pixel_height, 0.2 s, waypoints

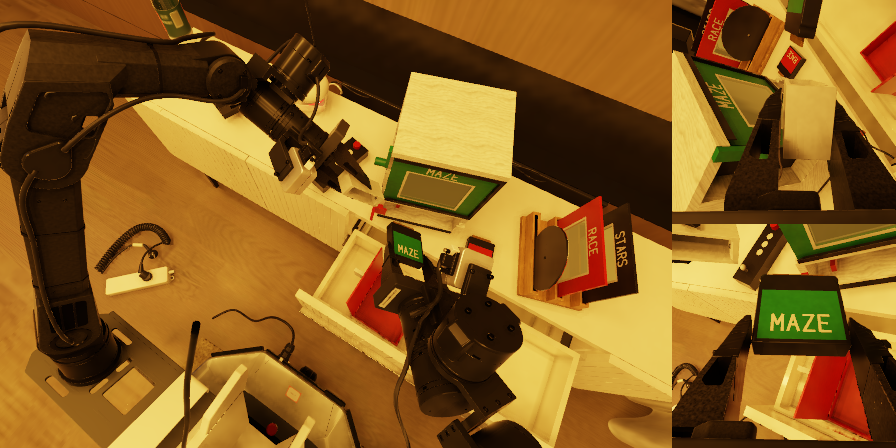R 103 434 123, -2 48 88, 90 40 -19, 56. L 33 413 232, 76 46 -46, -62 72 -30, 22. Camera 919, 0 92 38, 100 0 0

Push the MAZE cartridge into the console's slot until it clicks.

R415257452494502491458 L352175497503493503478
